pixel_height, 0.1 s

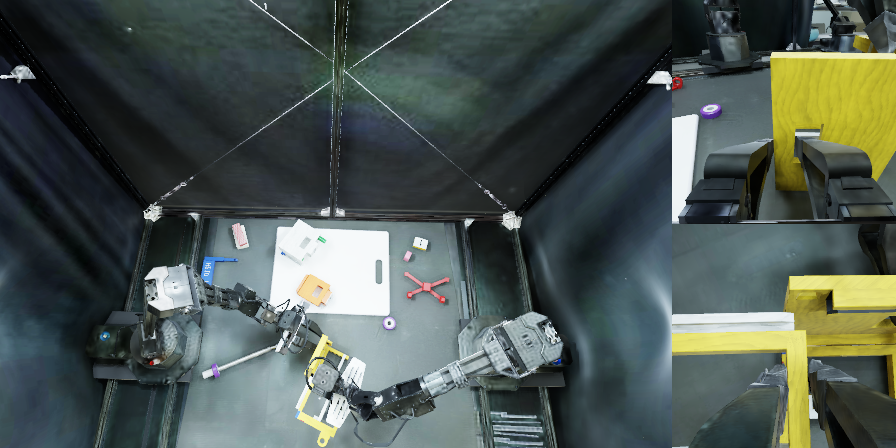R -6 1107 80, -59 76 28, 43 -1 90, 9. L -8 1185 187, 88 26 -41, -42 -1 -91, 18. Camera 1254, 2 91 42, 100 -3 0

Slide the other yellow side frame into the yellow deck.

R321380154498500502491 L321344064500501501482
